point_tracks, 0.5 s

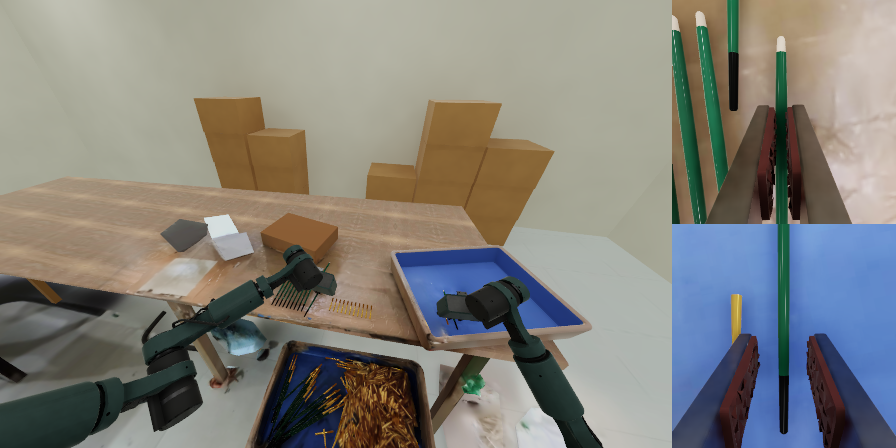R 361 280 660, 5 54 84, 99 7 -11, 21. L -62 229 754, 14 56 82, 93 19 -30, 4. Base. Camera 611, 0 -85 -53
0: (474.3, 307.9, 0.560)
1: (448.3, 315.9, 0.663)
2: (462.4, 317.4, 0.658)
10: (309.8, 277.8, 0.656)
11: (321.4, 291.1, 0.751)
12: (315.1, 289.1, 0.758)
base: (0.000, 0.000, 0.000)

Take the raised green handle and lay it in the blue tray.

0: (477.3, 295.7, 0.533)
1: (446.9, 304.8, 0.637)
2: (462.3, 306.9, 0.634)
10: (309.1, 264.9, 0.628)
11: (321.9, 279.8, 0.723)
12: (316.4, 278.5, 0.729)
